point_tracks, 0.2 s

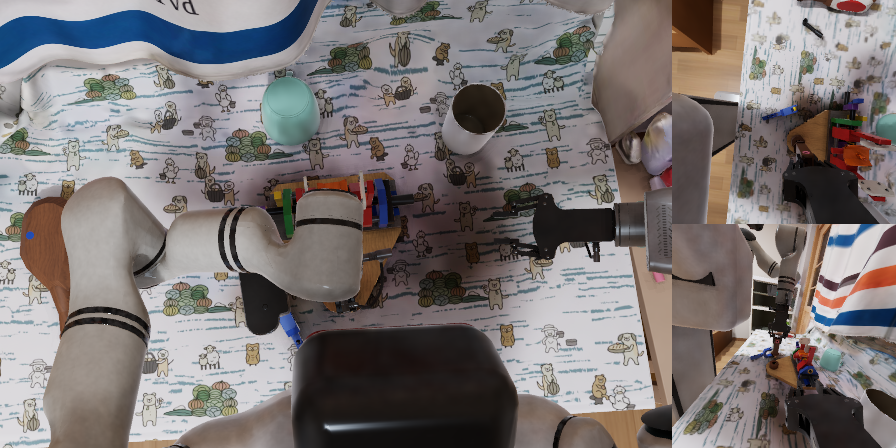R 231 5 833, -93 3 37, -1 -100 4, 31. L 9 81 824, 5 22 97, -17 -96 22, 22. Camera 964, 0 -20 -98
0: (601.7, 225.3, 0.788)
1: (506.2, 246.3, 0.832)
2: (505.2, 209.0, 0.834)
10: (338.7, 271.4, 0.707)
11: (339.9, 269.0, 0.829)
12: (345.4, 299.2, 0.819)

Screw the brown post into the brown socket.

0: (601.6, 225.4, 0.788)
1: (506.0, 246.3, 0.832)
2: (505.1, 209.3, 0.833)
10: (348.5, 274.8, 0.725)
11: (345.5, 278.0, 0.845)
12: (347.3, 292.4, 0.841)
